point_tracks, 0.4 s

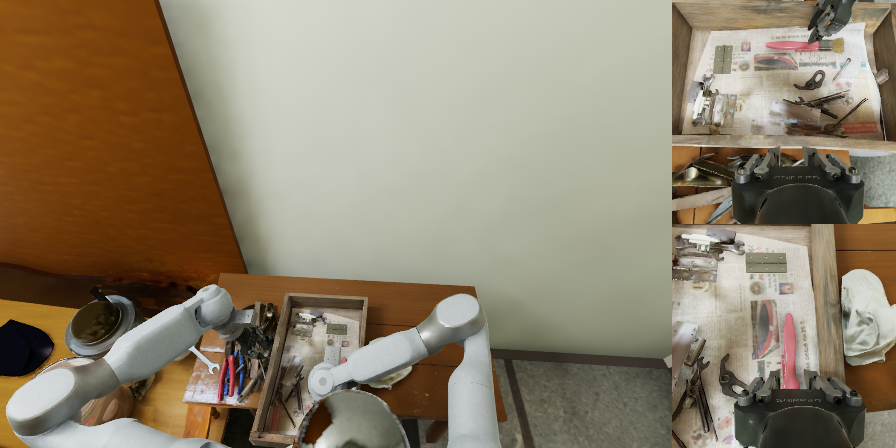R 15 506 1088, 13 42 90, 99 4 -17, 31. L -222 408 1076, 34 65 68, -8 74 -67, 31. Camera 1200, 0 -68 -74
0: (335.5, 382.6, 0.980)
1: (332.7, 381.9, 1.092)
2: (348.6, 383.8, 1.083)
10: (245.9, 337.2, 0.995)
11: (263.9, 361.6, 1.060)
12: (267.4, 345.7, 1.093)

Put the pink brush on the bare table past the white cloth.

0: (335.8, 382.9, 0.987)
1: (333.0, 382.4, 1.099)
2: (348.5, 384.2, 1.091)
10: (245.8, 337.3, 0.996)
11: (263.7, 361.8, 1.060)
12: (267.2, 346.1, 1.094)
